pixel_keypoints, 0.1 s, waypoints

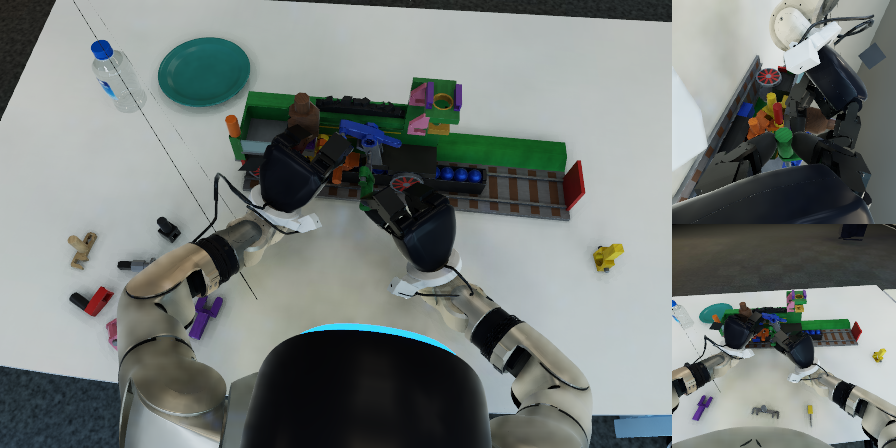R 47 -33 667, -70 -53 48, -25 -46 -86, 14, tips -14 70 130, -14 92 128, -51 38 63. L 8 -106 678, 63 -53 57, 41 -40 -82, 13, tips 3 70 124, 4 89 130, 43 37 57. Camera 699, 0 -44 -90

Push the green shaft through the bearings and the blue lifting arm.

R602533494534465483532455501t500500500i500500500 L447451502508383509502394494t500500500i500501500
